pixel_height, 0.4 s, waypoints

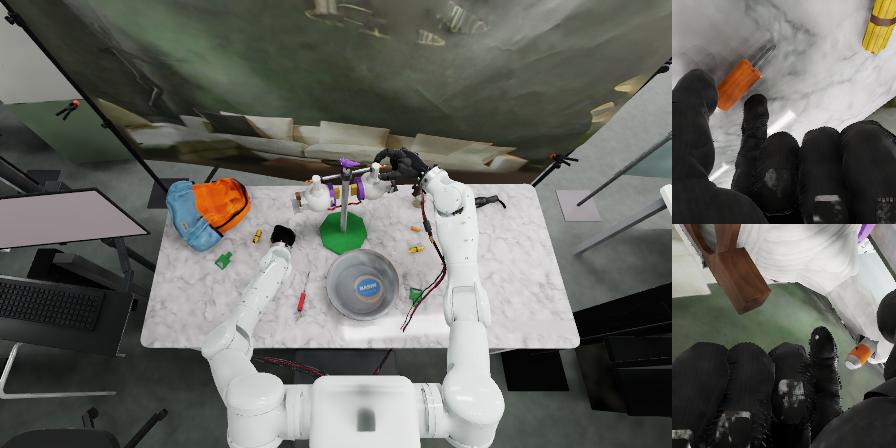R 138 886 610, -90 37 -22, 24 0 -97, 39, tips -32 -140 184, -24 -183 180, -14 -128 91, -2 -131 77, 6 -133 70. L -203 1301 528, 1 100 1, -17 0 99, 26, tips -33 146 195, -16 170 192, -29 126 96, -17 127 82, -2 122 75. Camera 1313, 0 90 43, 100 0 0

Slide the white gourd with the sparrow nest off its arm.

R373173415500499500461t512490496i508513494 L286244012500500500503t501501500i500500500
